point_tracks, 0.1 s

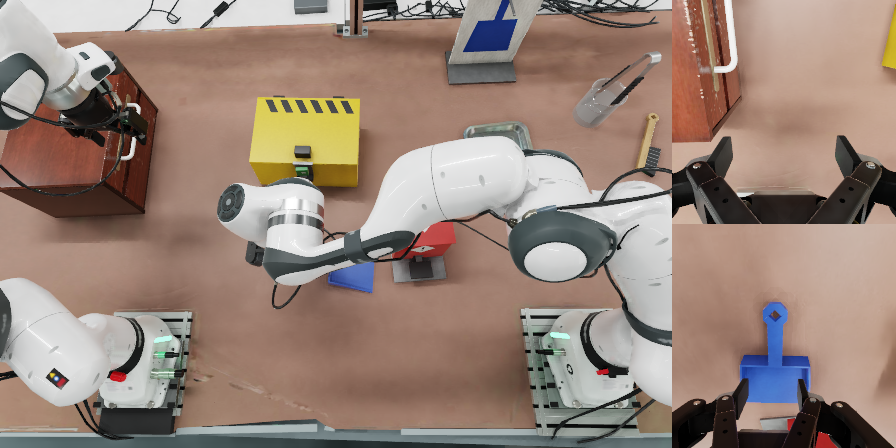R -39 77 979, 39 32 86, 9 -95 31, 55. L -451 -173 856, 5 32 95, 100 -2 -4, 88. Camera 1038, -5 -32 -95
0: (296.7, 241.7, 0.875)
1: (318.5, 270.8, 0.967)
2: (321.7, 240.7, 0.990)
10: (88.9, 109.6, 0.742)
11: (149.2, 142.0, 0.854)
12: (99.7, 143.5, 0.858)

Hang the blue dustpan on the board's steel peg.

0: (295.9, 241.7, 0.876)
1: (317.7, 270.8, 0.968)
2: (320.9, 241.0, 0.992)
10: (90.0, 110.1, 0.743)
11: (150.1, 142.5, 0.854)
12: (100.7, 143.8, 0.859)
